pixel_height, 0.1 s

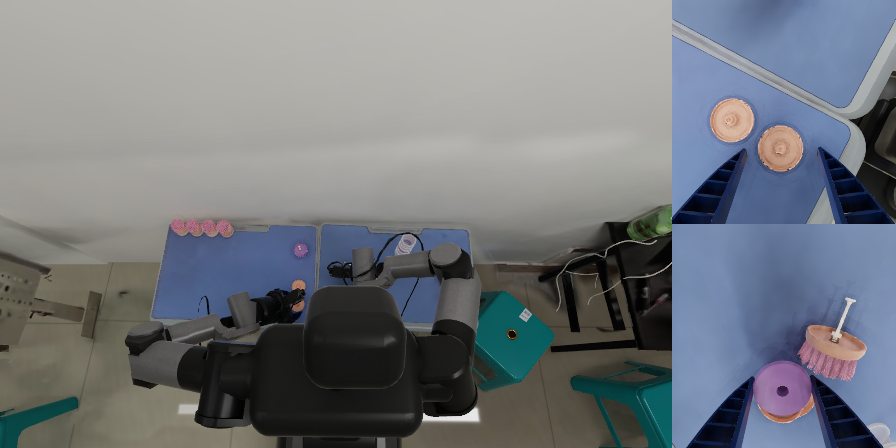R 87 1325 286, 1 99 12, 18 -12 98, 50. L -158 1315 194, 44 87 24, 48 0 -88, 65. Camera 1364, -1 93 36, 100 1 0

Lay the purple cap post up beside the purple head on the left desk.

R362278075500500500458 L294305050500500500500
